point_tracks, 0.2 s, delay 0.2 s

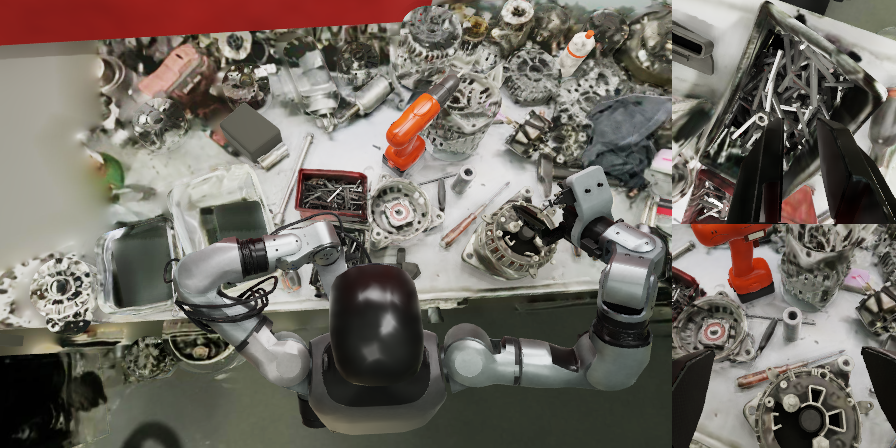R 328 -42 717, -35 -49 80, 91 -40 16, 82. L -5 86 874, 12 36 93, -94 34 -1, 18. Camera 958, 0 -30 -95
0: (603.2, 236.4, 0.622)
1: (514.3, 210.2, 0.709)
2: (567.4, 185.6, 0.725)
10: (325.1, 249.5, 0.762)
11: (324.4, 271.5, 0.874)
12: (342.8, 264.8, 0.874)

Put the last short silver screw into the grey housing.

0: (603.1, 236.4, 0.622)
1: (514.2, 210.2, 0.709)
2: (567.3, 185.6, 0.725)
10: (327.2, 260.6, 0.810)
11: (325.4, 280.5, 0.921)
12: (343.4, 274.0, 0.922)
